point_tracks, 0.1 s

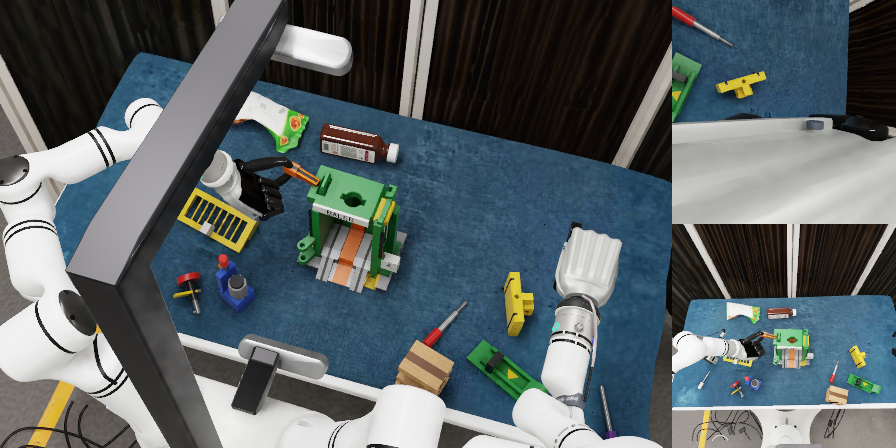R 363 53 1377, -15 -3 99, 27 -96 1, 39, tips -14 74 141, -26 128 140, -27 81 80, -45 84 77, -63 89 72. L -80 -96 1540, 86 -44 26, -1 50 87, 16, tips 11 83 137, 24 118 136, 30 85 81, 49 88 78, 67 93 74. Camera 1502, 0 -50 -87
0: (601.2, 264.0, 1.259)
1: (562.1, 276.0, 1.377)
2: (572.2, 240.1, 1.378)
3: (-0.014, 0.074, 0.141)
4: (-0.026, 0.128, 0.140)
5: (-0.027, 0.081, 0.080)
6: (-0.045, 0.084, 0.077)
7: (-0.063, 0.089, 0.072)
10: (229.4, 198.9, 1.509)
11: (290.6, 174.8, 1.556)
12: (289.8, 163.4, 1.524)
13: (0.011, 0.083, 0.137)
14: (0.024, 0.118, 0.136)
15: (0.030, 0.085, 0.081)
16: (0.049, 0.088, 0.078)
17: (0.067, 0.093, 0.074)

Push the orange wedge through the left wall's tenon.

0: (601.1, 263.9, 1.259)
1: (561.5, 277.9, 1.377)
2: (572.7, 238.0, 1.378)
10: (230.7, 199.4, 1.509)
11: (291.7, 172.8, 1.548)
12: (291.3, 166.5, 1.531)
13: (0.011, 0.083, 0.138)
